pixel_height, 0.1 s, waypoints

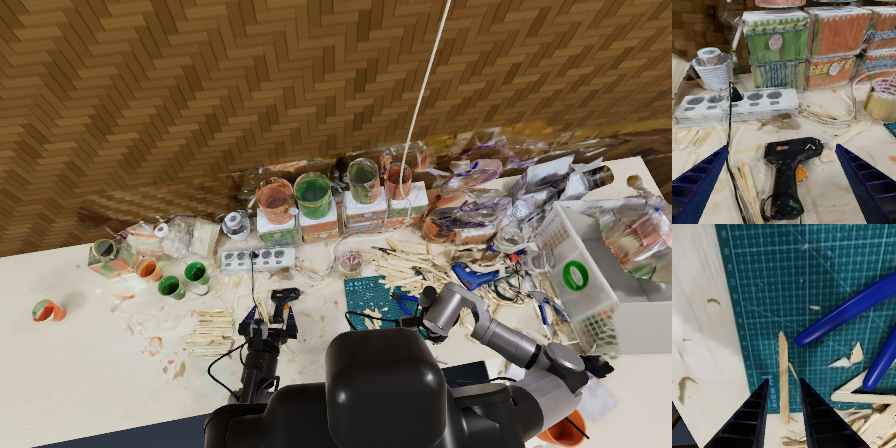R 280 1254 225, 0 100 0, -7 0 100, 30. L -204 1171 265, 7 28 96, 100 -2 -6, 103. Camera 1275, -1 91 42, 100 1 0

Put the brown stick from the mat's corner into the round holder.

R430327016500500500499
